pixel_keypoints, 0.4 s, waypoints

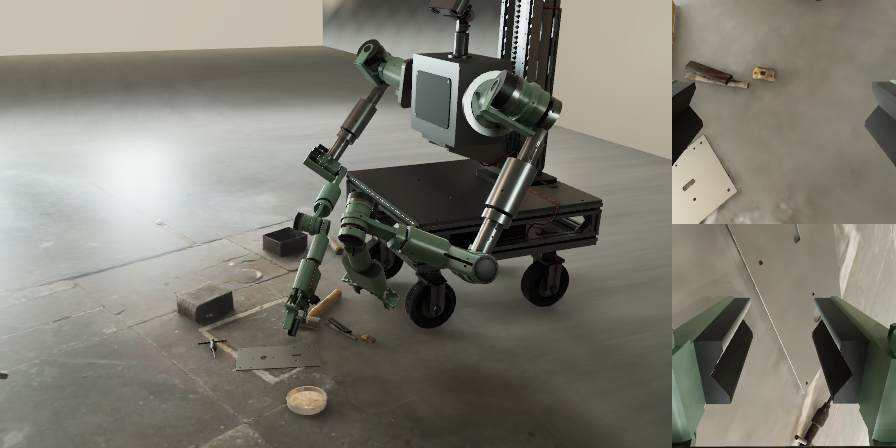R -127 289 1838, -29 83 -47, -23 -54 -81, 31. L 96 183 1646, 19 47 86, 82 41 -41, 74. Camera 946, 0 -94 -34

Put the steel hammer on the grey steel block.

R468598502458660504452648500 L531581500555623499521596501
